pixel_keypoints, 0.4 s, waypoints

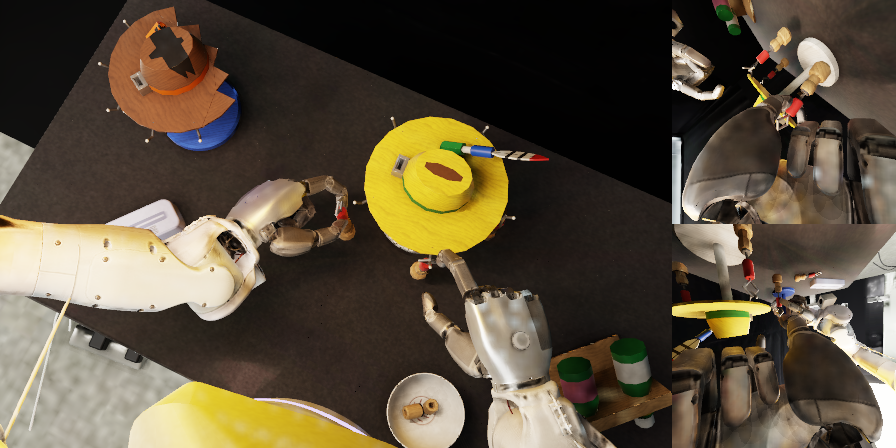R 129 73 746, -47 -41 78, -33 90 28, 38, tips -45 -70 196, -43 -119 200, -22 -78 100, -2 -81 93, 16 -87 81. L 10 -13 844, 84 17 51, -4 -92 38, 14, tips -41 83 188, -39 110 193, -20 79 100, 0 81 94, 18 85 83. Camera 955, 0 -22 -98

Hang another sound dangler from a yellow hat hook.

R665664501608558502593613500t500500500i500500500m500500500r500500500 L436462502510476499511495505t500500500
